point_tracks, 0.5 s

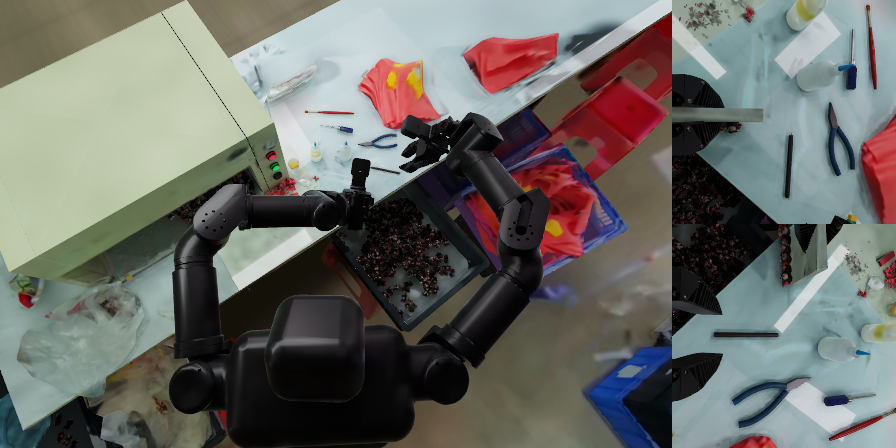R 219 -198 1141, -42 18 89, 22 -93 29, 39. L 66 -97 1139, 8 -26 96, 99 16 -4, 6. Camera 1125, 0 -30 -95
0: (429.8, 147.4, 1.034)
1: (403.7, 169.7, 1.133)
2: (406.7, 153.3, 1.150)
10: (355.7, 200.7, 1.024)
11: (361.0, 193.8, 1.138)
12: (353.0, 192.5, 1.140)

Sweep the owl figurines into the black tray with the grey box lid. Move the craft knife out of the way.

0: (429.9, 147.4, 1.034)
1: (403.6, 169.8, 1.133)
2: (406.8, 153.1, 1.150)
10: (363.1, 201.2, 1.023)
11: (370.1, 195.3, 1.137)
12: (364.0, 193.3, 1.139)
